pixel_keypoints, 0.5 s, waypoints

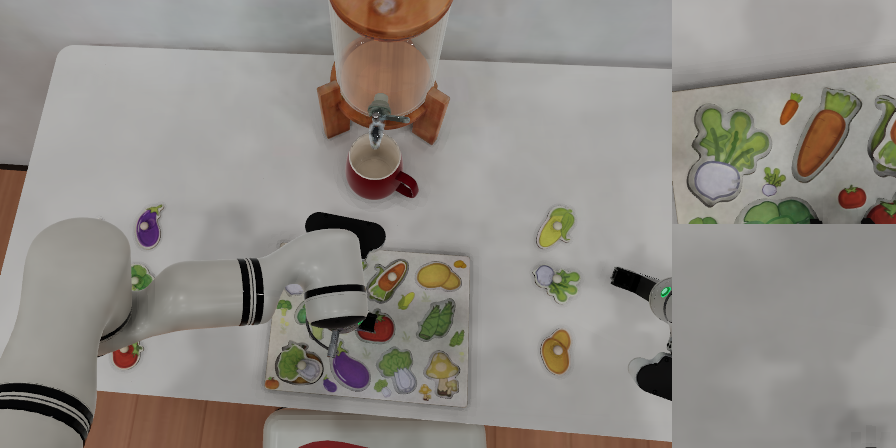R 432 79 781, 18 -9 98, -94 -30 14, 28. L 15 147 810, 5 28 96, 97 19 -11, 30. Camera 836, -5 -28 -96

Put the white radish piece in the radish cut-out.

R792588511778570510749556509 L507630500531652499488638501
